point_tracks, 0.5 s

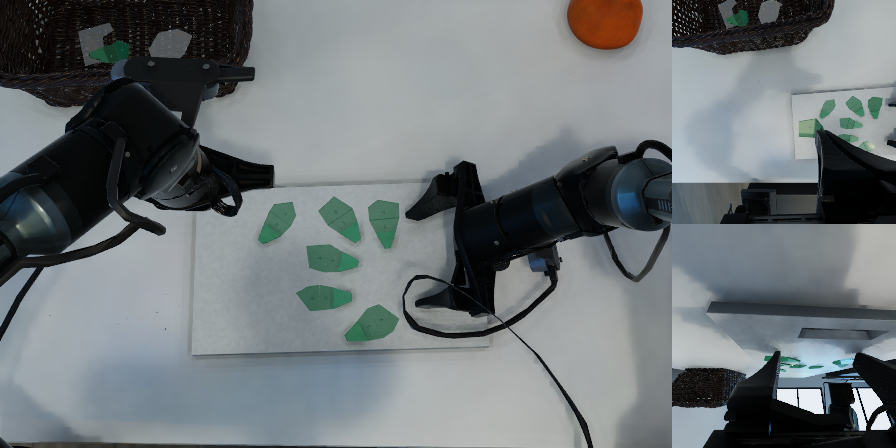R 96 35 857, -63 29 72, 6 94 -33, 95. L -134 -34 747, 0 11 99, 100 2 0, 1. Camera 851, -3 -32 -95
0: (511.2, 224.0, 0.771)
1: (419.3, 206.5, 0.876)
2: (429.6, 307.4, 0.839)
10: (168.1, 164.1, 0.628)
11: (205.9, 188.0, 0.747)
12: (183.4, 187.6, 0.747)

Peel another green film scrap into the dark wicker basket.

0: (516.0, 236.1, 0.786)
1: (432.5, 221.5, 0.898)
2: (441.1, 319.2, 0.856)
10: (69.1, 33.6, 0.649)
11: (124.5, 52.8, 0.769)
12: (104.9, 57.5, 0.769)
